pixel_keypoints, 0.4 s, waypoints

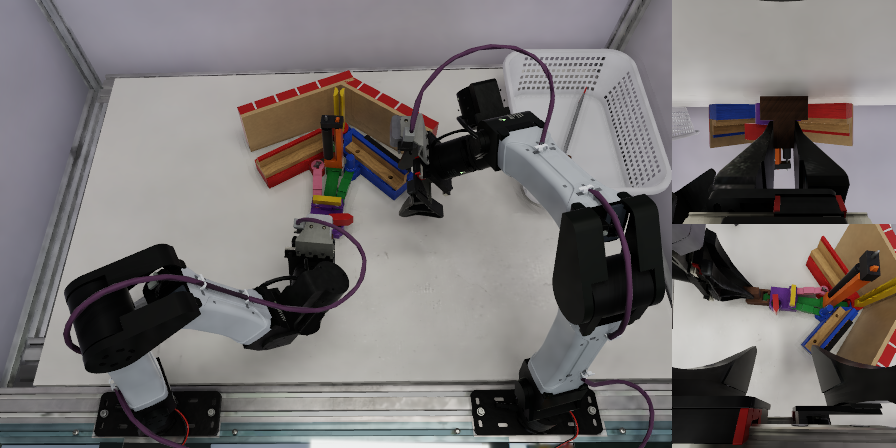R 114 -63 947, -81 22 55, 4 -90 43, 88. L -31 51 996, 11 -65 75, -99 -8 7, 18. Camera 929, -3 -50 -87

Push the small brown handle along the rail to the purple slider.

R631416499566485501565408499 L476596513481524511491525512
